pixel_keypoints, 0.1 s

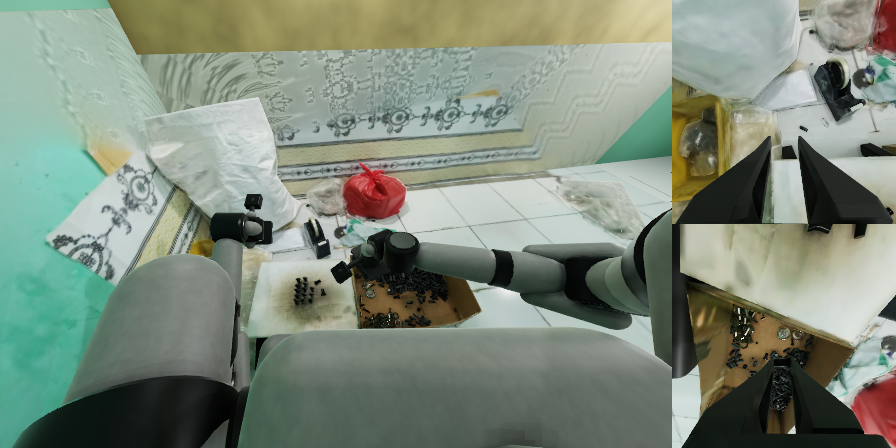R 91 152 628, 0 67 74, -46 -66 60, 19. L -233 33 680, -3 10 99, 100 -1 3, 30. Base. Camera 732, 0 -69 -72

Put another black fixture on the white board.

R519545497517585504515576488 L414512500433515500421515500 B500500500
